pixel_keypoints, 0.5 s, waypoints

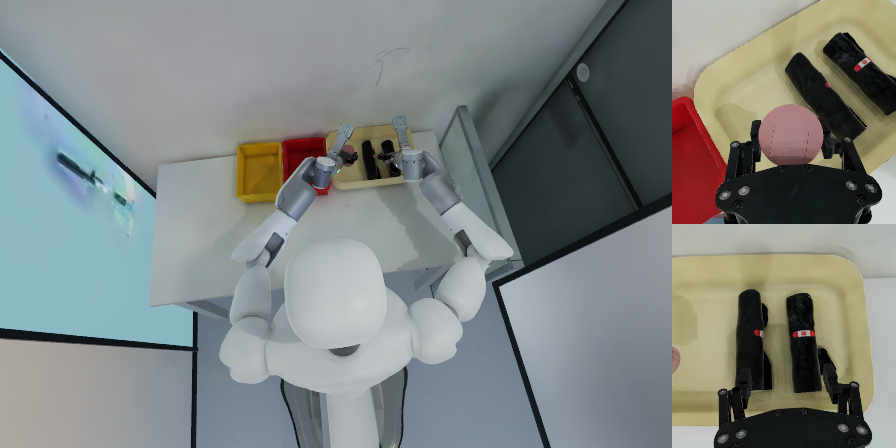R 206 -260 1259, -10 -34 94, 99 -16 5, 67. L 44 -268 1268, 34 -43 83, 90 39 -17, 49. Camera 1242, -1 -37 -93

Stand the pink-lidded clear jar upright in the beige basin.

R564404500543398500567393500 L502419542515407542509404536
